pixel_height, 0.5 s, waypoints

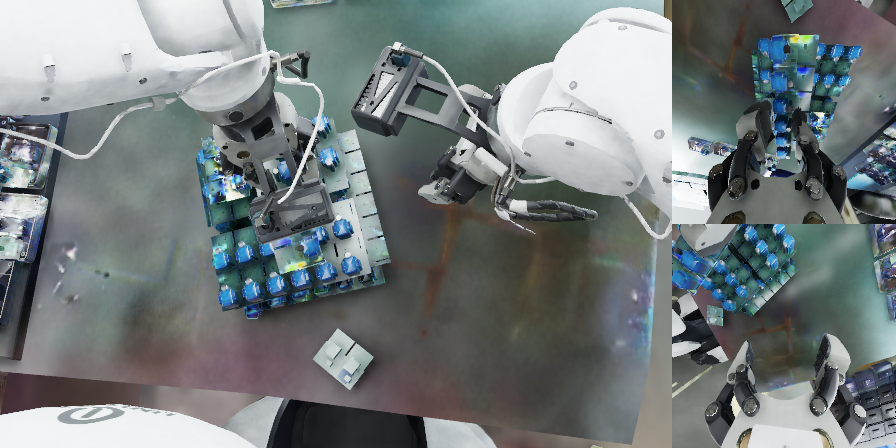R 0 632 243, -43 87 23, 46 0 89, 90. L -167 647 228, 8 97 -23, -96 1 -29, 25. Camera 843, -17 95 26, 98 17 0

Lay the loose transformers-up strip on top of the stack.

R447154211500500500501 L299176192500506500475
